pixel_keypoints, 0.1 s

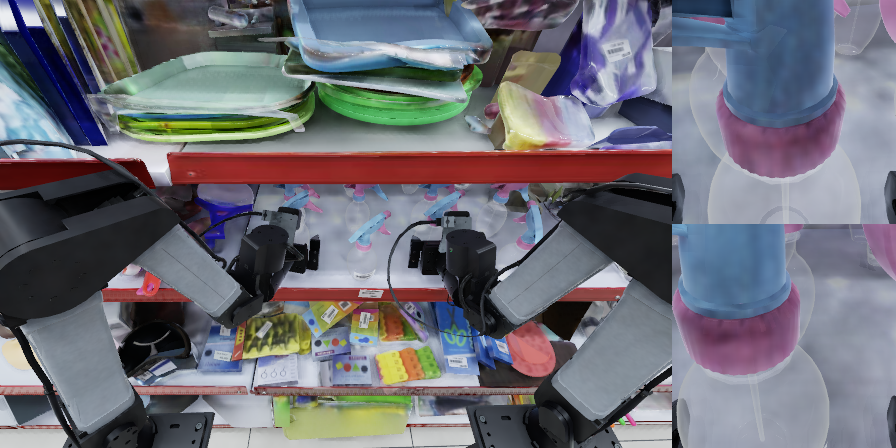R 225 37 657, 2 -43 90, 100 -1 -3, 97. L -93 27 659, 19 -43 88, 98 15 -14, 98. Camera 546, 0 -70 -71

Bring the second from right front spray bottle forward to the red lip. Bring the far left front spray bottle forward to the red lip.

R615566509567523505622520511 L440564504486527503433514504
